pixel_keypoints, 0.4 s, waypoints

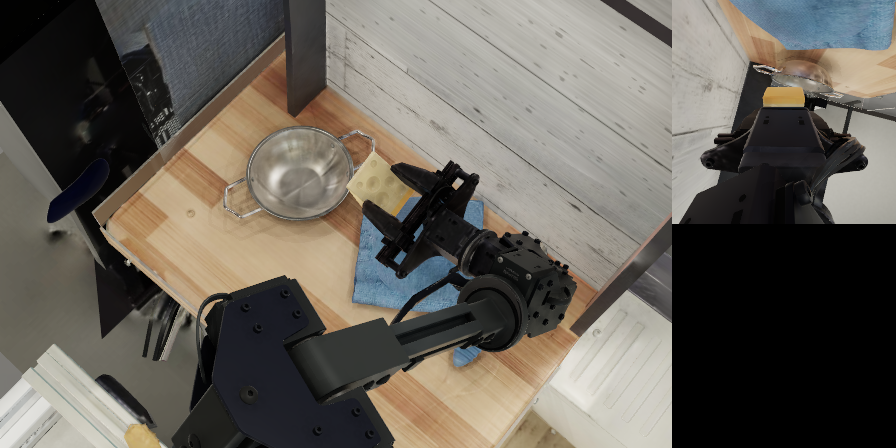R 45 -23 737, -64 -47 61, -62 79 -5, 33. Camera 764, 0 -37 -93

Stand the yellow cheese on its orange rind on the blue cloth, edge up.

R668630555580473534561494533
